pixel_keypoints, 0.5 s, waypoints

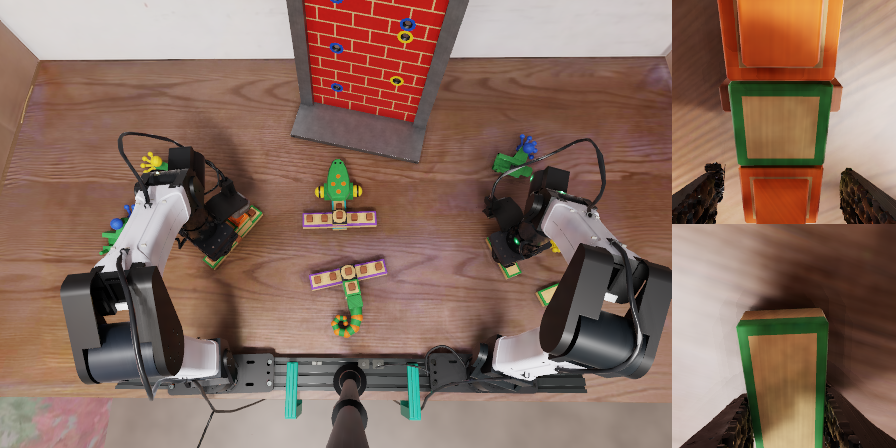R 356 62 884, 1 34 94, 93 -34 11, 31. L -247 37 852, 1 36 93, 79 57 -22, 54. Camera 873, -1 -34 -94

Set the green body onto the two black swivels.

R690517500658548501675538499 L361494493393539496368510494
